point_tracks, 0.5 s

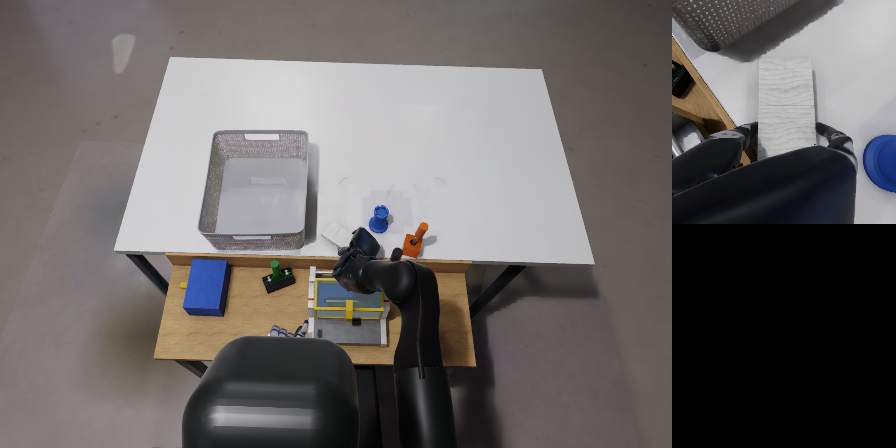R 30 50 1245, -48 0 88, 62 -70 35, 53, tips -18 87 169, -19 155 180, -22 93 113, -40 97 114, -58 100 109. L -79 247 1071, 38 -62 69, 41 -56 -73, 27, tips -11 109 156, -12 161 164, 3 107 105, 22 112 108, 41 115 108. Camera 1141, 2 -48 -88
0: (370.3, 243.2, 1.140)
1: (338.6, 251.0, 1.232)
2: (354.6, 232.5, 1.257)
3: (-0.018, 0.087, 0.169)
4: (-0.019, 0.155, 0.180)
5: (-0.022, 0.093, 0.113)
6: (-0.040, 0.097, 0.114)
7: (-0.058, 0.100, 0.109)
10: (280.3, 368.5, 0.988)
11: (306.8, 322.6, 1.053)
12: (299.9, 330.2, 1.088)
13: (-0.011, 0.109, 0.156)
14: (-0.012, 0.161, 0.164)
15: (0.003, 0.107, 0.105)
16: (0.022, 0.112, 0.108)
17: (0.041, 0.115, 0.108)

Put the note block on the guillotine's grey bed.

0: (371.2, 237.6, 1.114)
1: (344.1, 240.4, 1.214)
2: (349.3, 234.0, 1.223)
3: (-0.018, 0.086, 0.169)
10: (280.3, 368.6, 0.988)
11: (307.1, 322.2, 1.052)
12: (299.7, 330.5, 1.089)
13: (-0.011, 0.110, 0.156)
14: (-0.012, 0.160, 0.164)
